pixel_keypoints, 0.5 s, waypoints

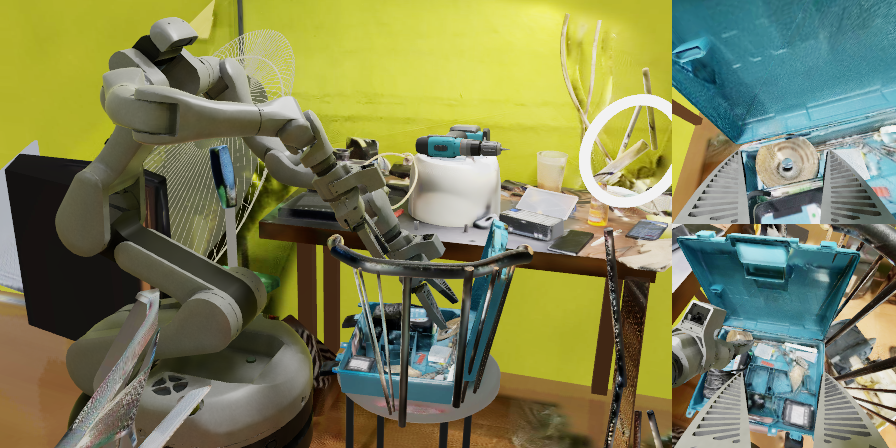R 108 75 1677, 53 80 27, -4 34 -94, 95. L 279 220 1885, 59 79 20, -36 47 -80, 102. Camera 932, 0 -94 -34

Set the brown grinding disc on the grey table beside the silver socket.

R520486500548535502549567498 L587598509610671508616637509
